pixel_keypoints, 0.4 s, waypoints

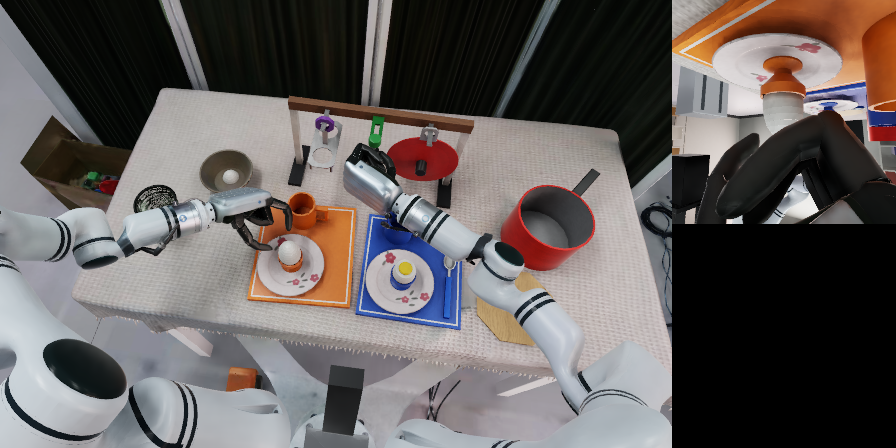R 72 -135 809, 18 -51 84, -98 -20 9, 21, tips -20 102 111, -40 120 135, -37 79 86, -44 88 62, -63 86 55. L -111 26 818, 69 70 21, 60 -71 37, 46, tips 6 90 120, 25 128 144, 24 83 82, 40 84 70, 57 81 61. Camera 834, 0 -47 -88

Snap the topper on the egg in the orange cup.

R531433500544394501533391499t500500501i500500500r500500500l500500500 L407470507457527499447544515t499502496i500493499m500500500r500500500
